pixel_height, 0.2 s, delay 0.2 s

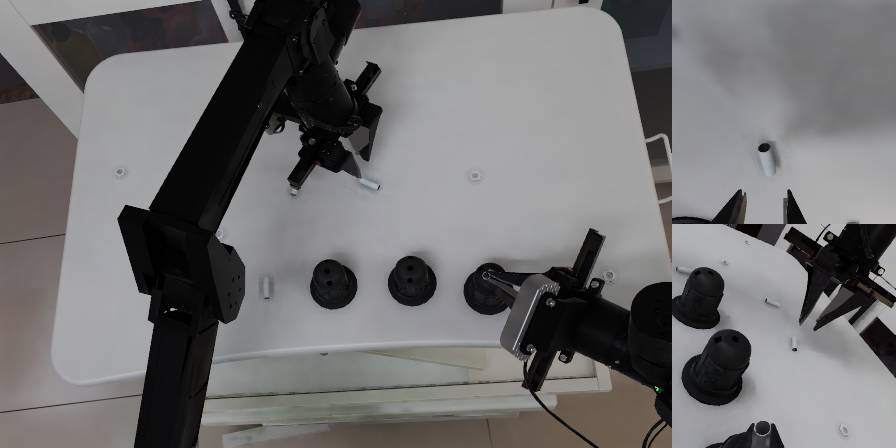R 62 771 275, -79 23 56, 41 -47 78, 7. L -83 803 440, 20 97 -11, 56 -2 83, 22. Camera 849, -12 90 41, 99 13 0

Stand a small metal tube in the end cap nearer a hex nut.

R497280073498501500493 L358163046500500500499
